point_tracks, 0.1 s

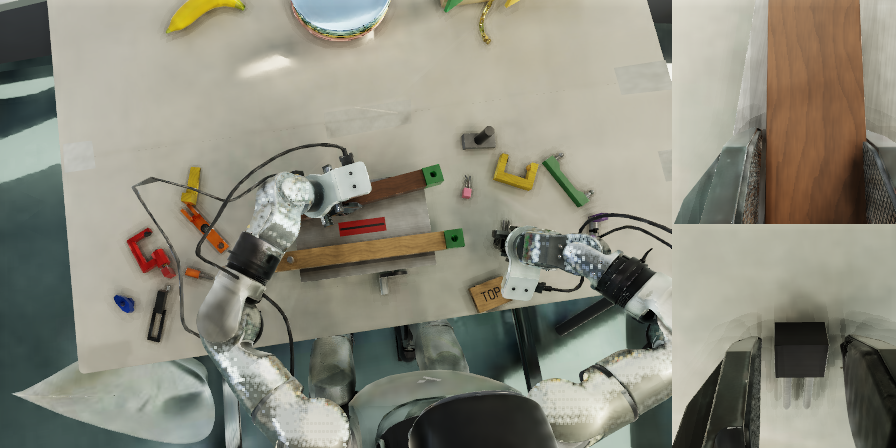R 309 30 823, 3 -3 100, -99 -12 3, 27. L 32 -46 772, 62 -4 78, 26 95 -15, 30. Camera 833, 0 -16 -99
0: (533.3, 245.6, 0.703)
1: (519.8, 241.9, 0.823)
2: (493.6, 238.8, 0.824)
10: (307.5, 196.5, 0.678)
11: (358.7, 211.0, 0.768)
12: (351.0, 183.0, 0.776)

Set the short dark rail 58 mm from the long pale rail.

0: (533.3, 245.7, 0.704)
1: (520.2, 242.1, 0.823)
2: (493.3, 238.8, 0.824)
10: (307.6, 196.7, 0.677)
11: (356.4, 202.7, 0.770)
12: (353.2, 191.2, 0.773)
